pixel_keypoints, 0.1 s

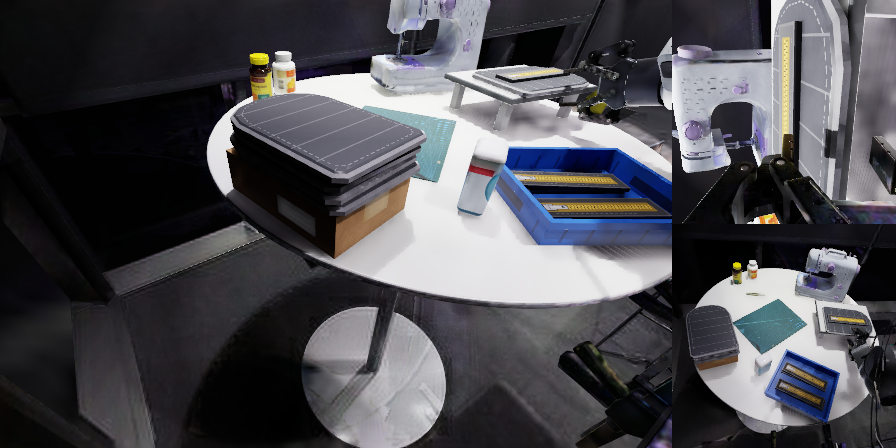R 471 -277 657, -41 -30 86, 10 92 37, 58. Camera 273, 4 -78 -63

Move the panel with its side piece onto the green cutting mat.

R801290503732269504727326501
